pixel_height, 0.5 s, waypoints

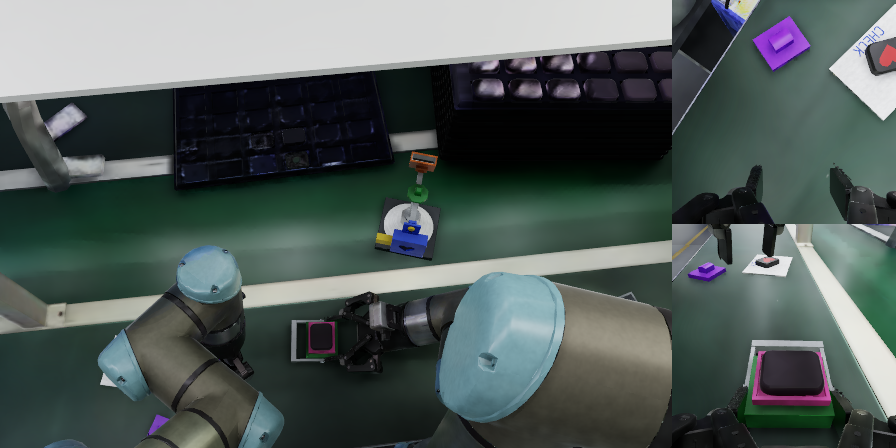R -7 1007 248, -81 59 -1, -2 -1 100, 67. L -185 945 194, -9 99 -14, -62 5 78, 58. Camera 1024, 0 90 43, 100 0 0

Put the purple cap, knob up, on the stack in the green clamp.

R332339017500500500491 L161420062490435515499
